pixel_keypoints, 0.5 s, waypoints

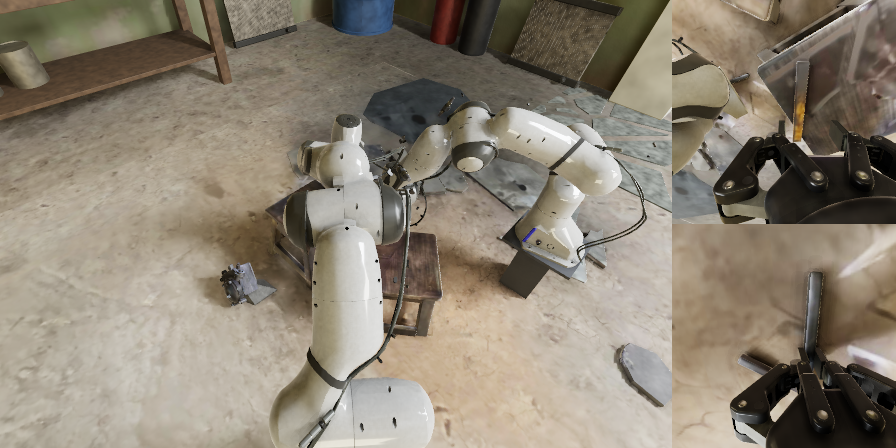R 225 5 1611, 0 67 74, -57 -61 55, 16. L 12 -124 1273, -7 47 88, -97 18 -17, 62. Camera 1214, 0 -67 -74

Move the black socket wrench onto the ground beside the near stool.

R552474498550503501547499496 L506419502490452502515445502
